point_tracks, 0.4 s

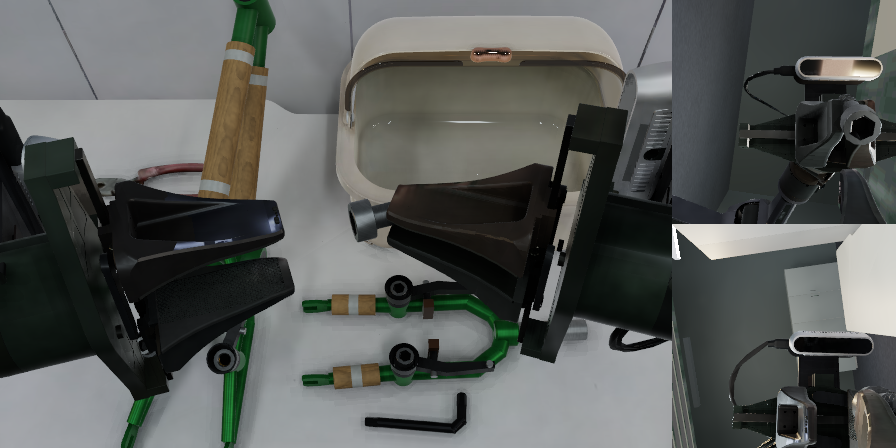R 41 -3 374, -94 -22 27, 7 64 76, 12. L -37 14 358, 97 -22 13, -6 -68 -73, 33. Camera 852, -5 -54 -84
0: (671.3, 275.2, 0.341)
1: (418.5, 197.1, 0.362)
2: (417.6, 237.9, 0.386)
10: (2.2, 312.2, 0.342)
11: (250.7, 214.5, 0.338)
12: (265.4, 286.9, 0.377)

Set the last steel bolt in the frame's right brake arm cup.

0: (671.9, 274.5, 0.341)
1: (418.8, 203.7, 0.366)
2: (418.0, 229.6, 0.381)
10: (37.9, 300.3, 0.347)
11: (282.4, 203.2, 0.344)
12: (293.9, 276.1, 0.383)
